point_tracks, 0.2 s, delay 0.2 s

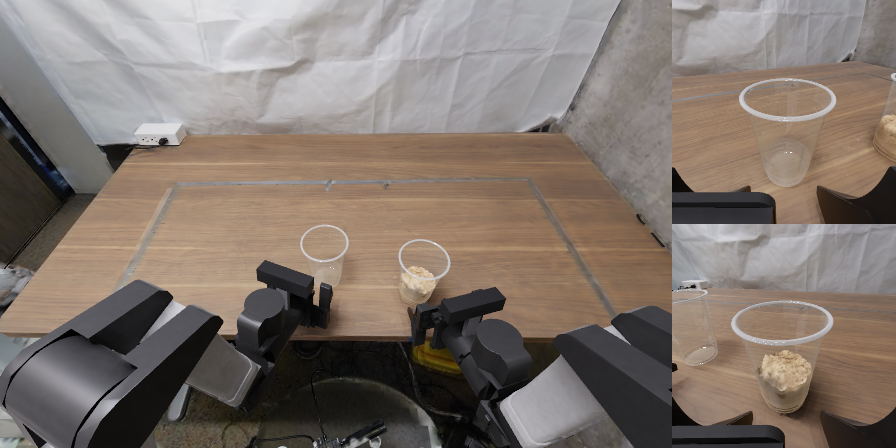R 183 168 646, -25 -54 80, 97 -19 17, 74. L -47 138 678, 39 -51 77, 92 27 -29, 74. Camera 618, -1 -69 -73
0: (462.6, 362.3, 0.550)
1: (406.7, 314.5, 0.638)
2: (450.2, 303.5, 0.654)
10: (283.8, 334.9, 0.586)
11: (334.1, 298.1, 0.665)
12: (293.4, 283.3, 0.692)

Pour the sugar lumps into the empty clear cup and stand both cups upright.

0: (463.5, 364.9, 0.549)
1: (406.3, 317.3, 0.636)
2: (449.5, 305.1, 0.653)
10: (284.0, 336.0, 0.590)
11: (334.6, 300.1, 0.668)
12: (294.4, 284.2, 0.695)
